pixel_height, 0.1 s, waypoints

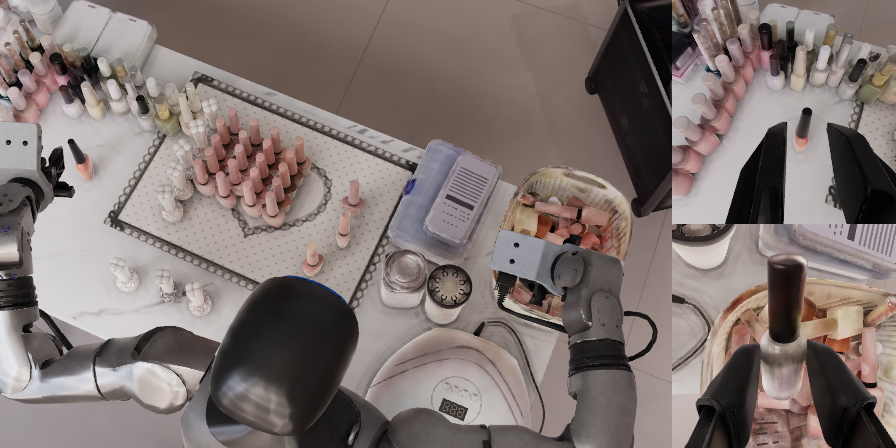R 248 1194 412, -28 89 36, 29 -28 92, 25. L -375 1154 557, 5 56 83, 100 0 -6, 22. Camera 1320, 0 93 37, 100 0 0

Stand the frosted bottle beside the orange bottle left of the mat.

R528265131502500501475 L048151167500500500501
